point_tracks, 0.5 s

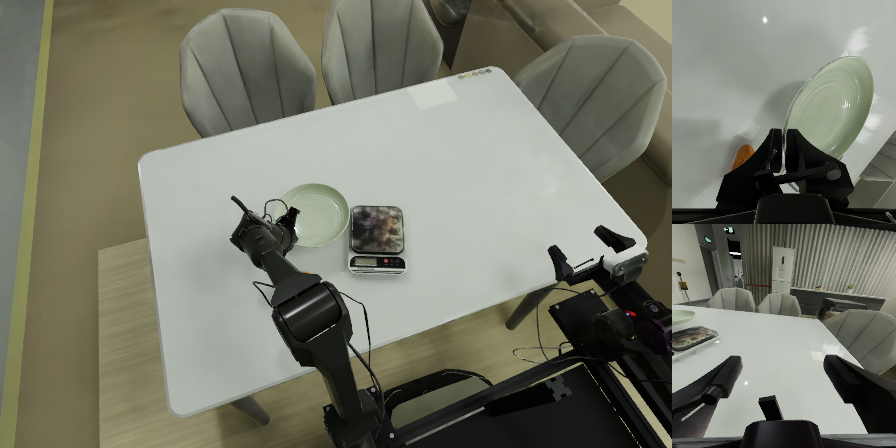R 529 39 861, -34 -72 61, 93 -36 9, 98. L -111 44 960, 24 13 96, 45 -89 1, 3. Camera 925, 0 -51 -86
0: (620.6, 286.3, 0.788)
1: (554.2, 251.5, 0.856)
2: (601.2, 232.0, 0.867)
10: (270.4, 237.1, 0.845)
11: (292.4, 237.7, 0.960)
12: (288.1, 246.2, 0.960)

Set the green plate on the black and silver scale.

0: (620.6, 286.3, 0.788)
1: (554.2, 251.5, 0.856)
2: (601.3, 232.0, 0.867)
10: (269.4, 235.5, 0.837)
11: (291.2, 236.1, 0.953)
12: (287.6, 243.5, 0.953)
